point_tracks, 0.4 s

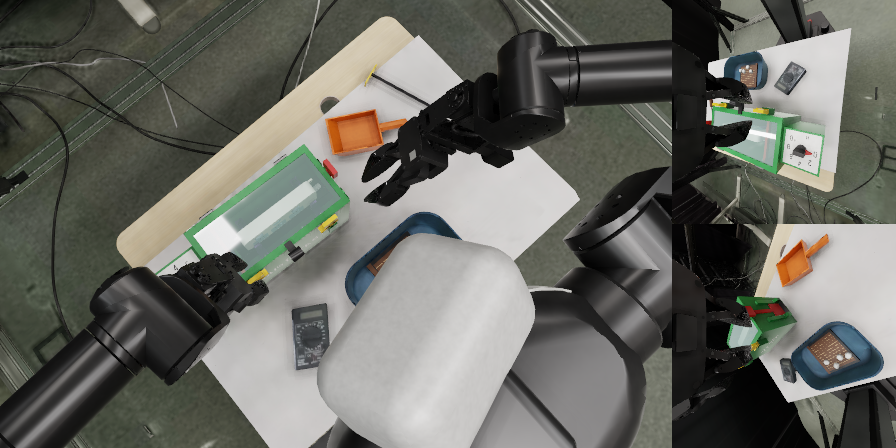R 55 -60 1020, -57 41 72, 7 89 -45, 36. L -141 85 995, 21 -3 98, -71 -70 13, 33. Camera 1222, 0 -19 -98
0: (414.8, 153.9, 0.934)
1: (366.6, 174.8, 1.032)
2: (369.6, 203.0, 1.007)
10: (222.8, 284.6, 0.878)
11: (240.4, 263.9, 0.999)
12: (262.2, 286.4, 0.992)

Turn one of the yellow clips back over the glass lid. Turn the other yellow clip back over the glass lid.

0: (389.8, 164.1, 0.950)
1: (337.3, 192.9, 1.031)
2: (354.7, 219.0, 1.019)
10: (214.7, 288.7, 0.879)
11: (237.0, 268.0, 0.999)
12: (255.7, 292.8, 0.992)
